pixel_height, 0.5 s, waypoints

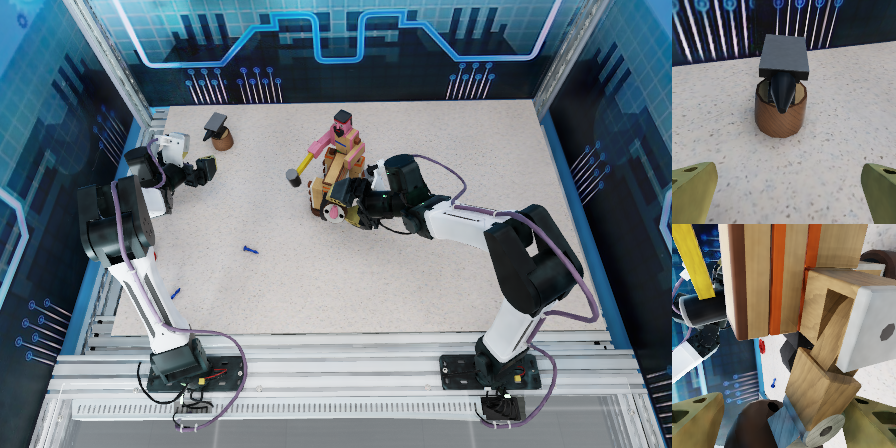R -11 800 504, -86 43 27, 42 90 -9, 64. L -375 860 696, 35 34 87, 93 -8 -35, 79. Camera 933, -2 87 49, 100 2 0

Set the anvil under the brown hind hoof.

R338205133500500500501 L196143097513501504501
